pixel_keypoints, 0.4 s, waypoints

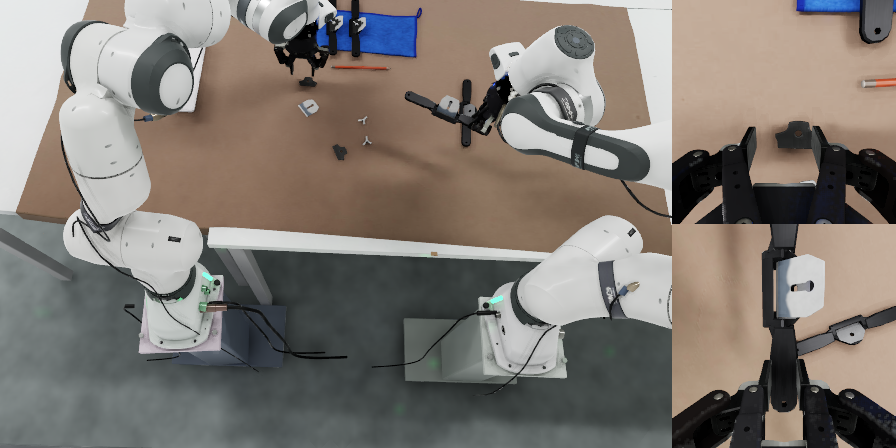R 321 -235 1138, -20 18 96, 44 -86 26, 24. L -90 -412 1331, -4 35 94, 100 10 1, 53. Camera 1114, 1 -37 -93

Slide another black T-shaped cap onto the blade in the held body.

R666315500637353503640342497 L470232519486281515457277518
